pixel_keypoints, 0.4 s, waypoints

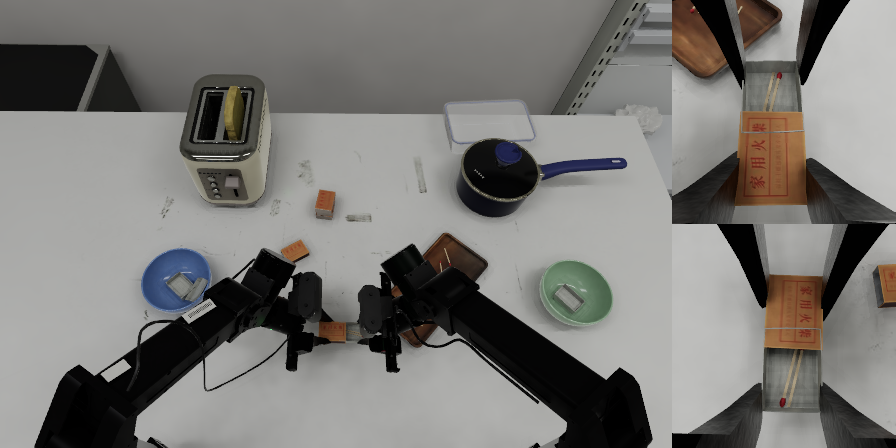R 49 197 856, -55 43 72, -1 -86 51, 34. L -19 196 856, 70 39 60, -3 85 -52, 37. Camera 902, 1 -50 -87

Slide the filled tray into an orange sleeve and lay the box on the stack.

R569632499527679501526640498 L439633500489679503489639499
